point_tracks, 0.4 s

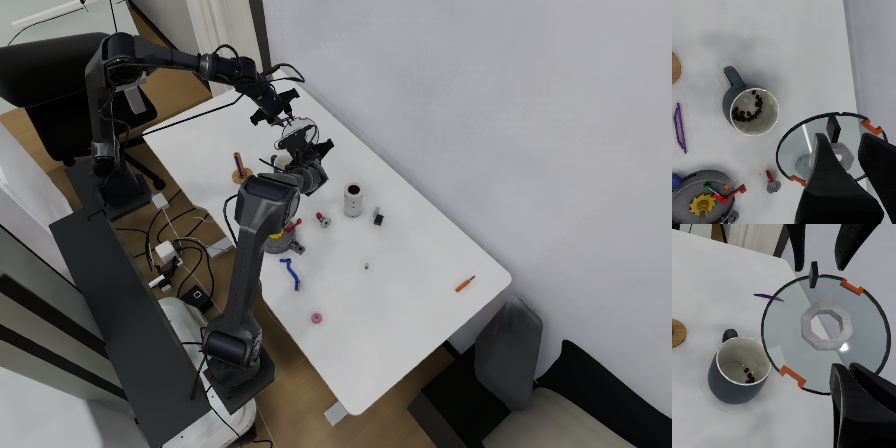R -79 -216 1192, -9 -49 87, 86 -48 -18, 5. L -140 -295 1193, 33 24 91, 85 -50 -18, 26. Camera 1095, 0 -55 -84
0: (309.7, 162.7, 1.088)
1: (304.2, 149.4, 1.194)
2: (311.7, 144.8, 1.189)
10: (265.3, 97.4, 1.084)
11: (292.9, 114.5, 1.189)
12: (279.3, 123.5, 1.198)

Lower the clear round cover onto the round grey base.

0: (309.7, 162.7, 1.088)
1: (304.9, 148.9, 1.193)
2: (310.9, 145.2, 1.190)
10: (268.2, 100.7, 1.099)
11: (295.1, 117.3, 1.205)
12: (281.3, 126.4, 1.213)
